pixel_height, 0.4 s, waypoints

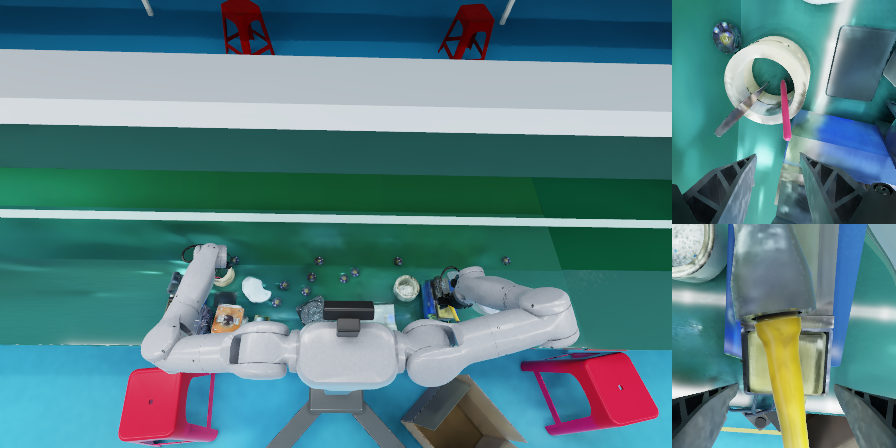R 463 1286 339, 1 100 -5, 100 0 7, 62. L -476 1269 474, -33 93 16, 9 20 -97, 30. Camera 1436, 2 88 48, 100 -2 0

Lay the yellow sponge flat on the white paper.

R447311113500500500501 L208271168500500500501
